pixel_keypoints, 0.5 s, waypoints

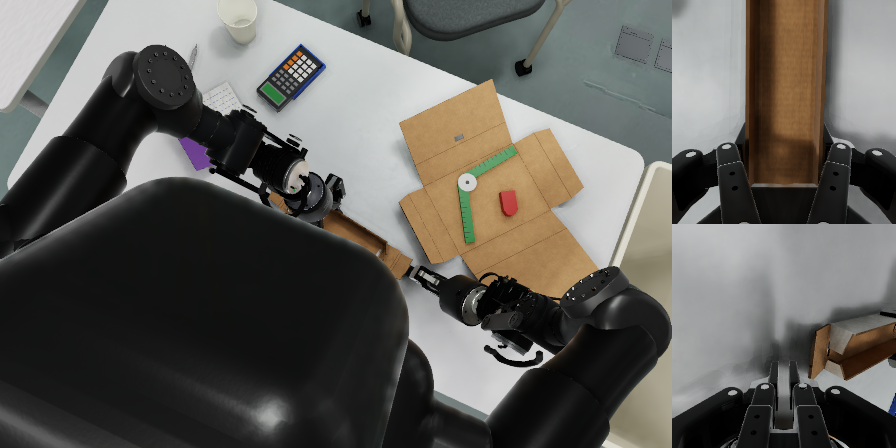R 150 95 1025, -50 -24 83, -69 -47 -55, 11. L -12 -1 1050, 25 32 92, -52 84 -15, 55. Camera 1047, 0 -16 -99

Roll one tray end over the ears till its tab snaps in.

R613599493577573497563559490 L476467500485521500503478499
